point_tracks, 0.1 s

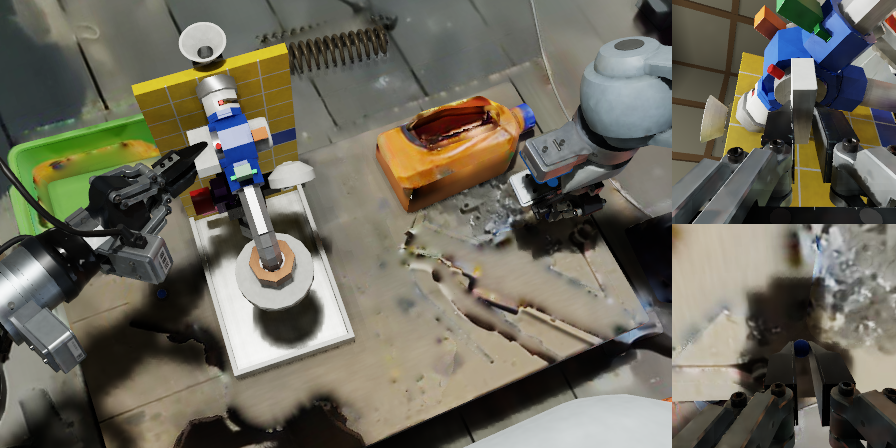R 280 -13 1023, -1 38 93, -39 -85 35, 11. L -135 -70 780, 67 -61 41, 10 63 77, 12. Camera 984, 0 -38 -92
0: (577.5, 173.7, 0.912)
1: (556.5, 224.1, 1.018)
2: (545.1, 204.1, 1.029)
10: (104.2, 227.6, 0.731)
11: (203.9, 164.6, 0.792)
12: (196.4, 142.1, 0.768)

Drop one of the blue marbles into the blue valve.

0: (578.6, 172.3, 0.908)
1: (555.3, 219.3, 1.016)
2: (547.9, 206.3, 1.023)
10: (110.2, 234.2, 0.738)
11: (204.5, 159.0, 0.787)
12: (200.0, 147.1, 0.770)
